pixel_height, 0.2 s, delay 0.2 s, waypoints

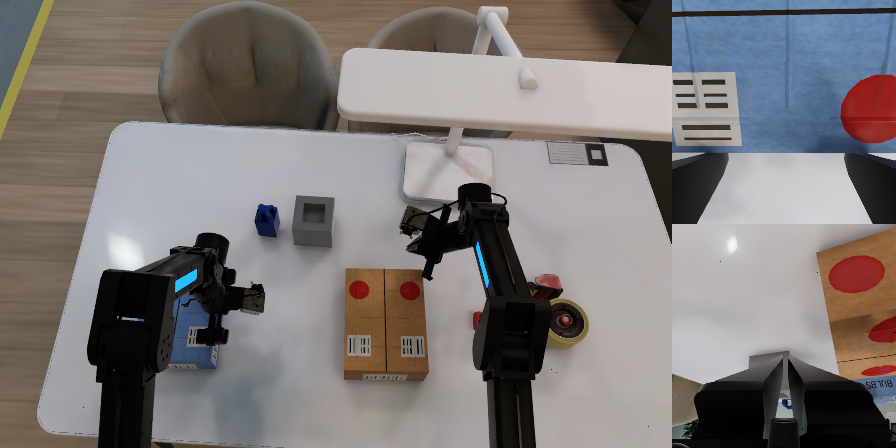R 156 1005 504, -58 79 20, -35 -2 -94, 0. L -245 1048 368, 1 100 -2, 2 2 100, 84. Camera 1104, -1 87 49, 100 1 0

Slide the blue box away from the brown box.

R412248100500500500500 L220315059501502502500
